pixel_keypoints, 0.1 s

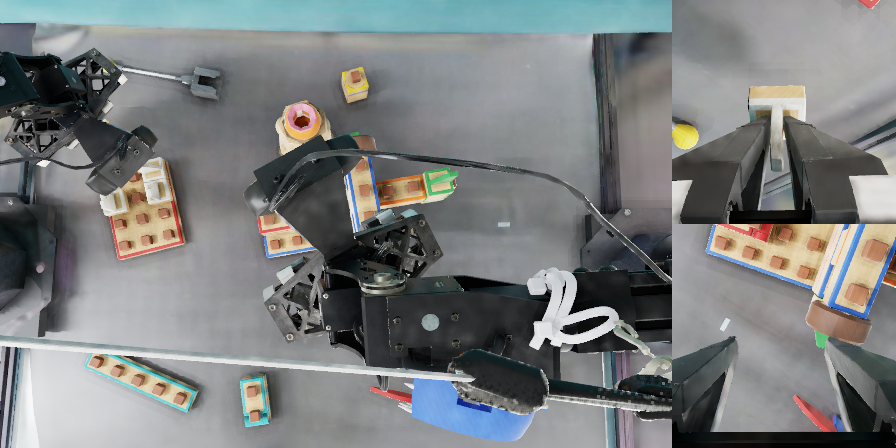R 5 34 501, -13 -13 98, 87 -49 5, 47. L -344 -145 675, -21 -4 98, -64 76 -11, 5. Camera 721, 0 -12 -99

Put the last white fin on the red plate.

R511573445460571456516502460 L224319478250357482258339481
